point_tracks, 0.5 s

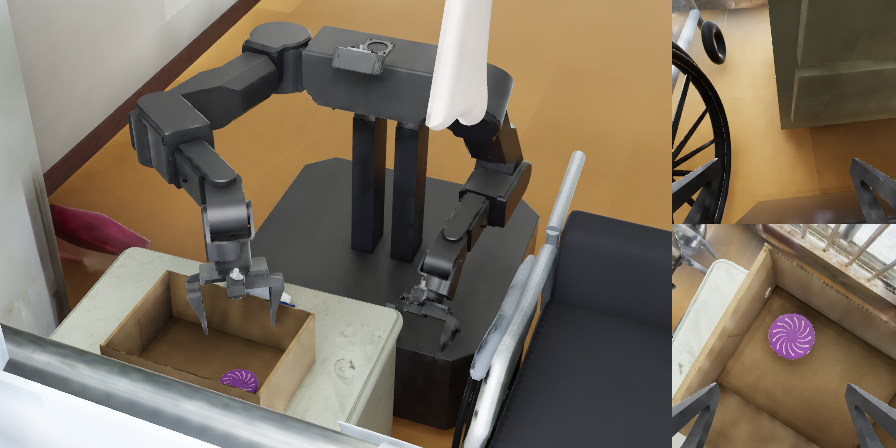R -149 150 1598, 8 96 28, -99 11 -11, 99. L 153 238 2040, -34 93 -15, -90 -27 36, 99. Base. Camera 1230, 0 -79 -61
0: (230.9, 247.4, 1.565)
1: (277.6, 316.9, 1.605)
2: (200.3, 326.5, 1.592)
10: (433.8, 288.1, 2.059)
11: (386.3, 336.2, 2.061)
12: (442.2, 355.0, 2.019)
base: (0.000, 0.000, 0.000)

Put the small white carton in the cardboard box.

0: (243.3, 220.2, 1.605)
1: (283.4, 293.0, 1.640)
2: (208.1, 291.7, 1.646)
base: (0.000, 0.000, 0.001)
